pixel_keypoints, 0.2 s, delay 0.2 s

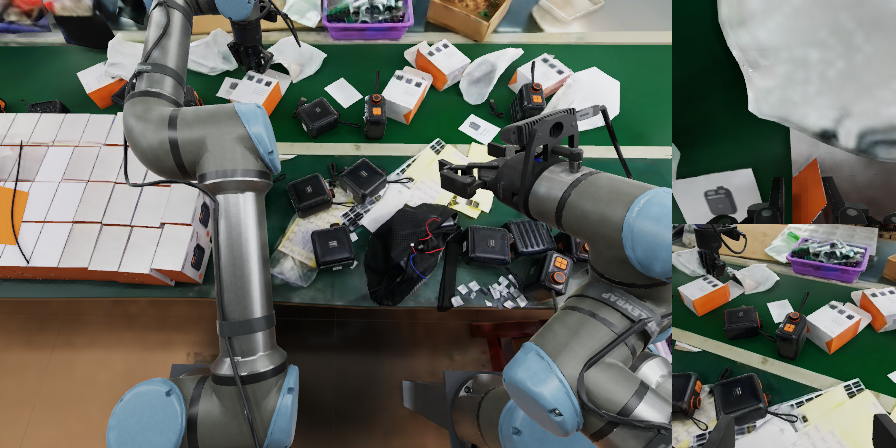R 214 -112 557, -28 -43 86, 93 -33 14, 88. L -238 -433 984, -5 52 85, 90 40 -19, 28. Camera 752, -2 -40 -92

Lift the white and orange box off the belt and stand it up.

R675436515595417511650386511 L413224498427290496411281497
